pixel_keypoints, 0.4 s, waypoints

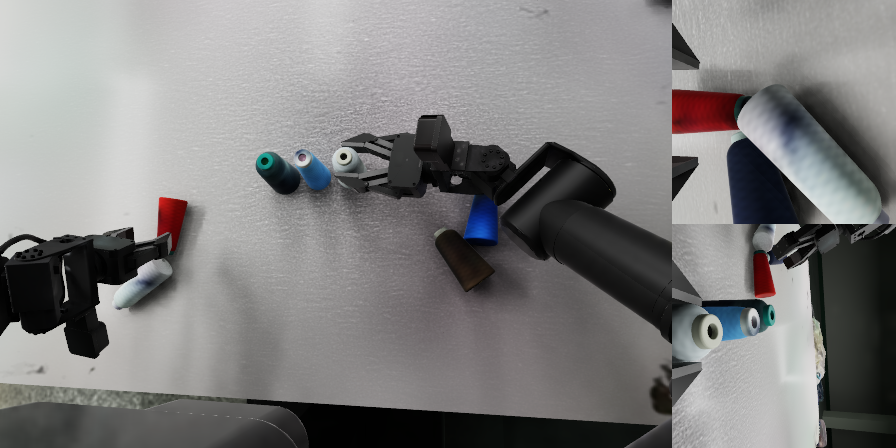R 19 -95 643, -91 -12 39, 19 -97 16, 42. L -314 24 697, 22 -28 94, -97 -13 19, 64. Camera 698, -17 -16 -97

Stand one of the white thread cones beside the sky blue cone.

R588417514511418518514400508 L275552546303509539348520539
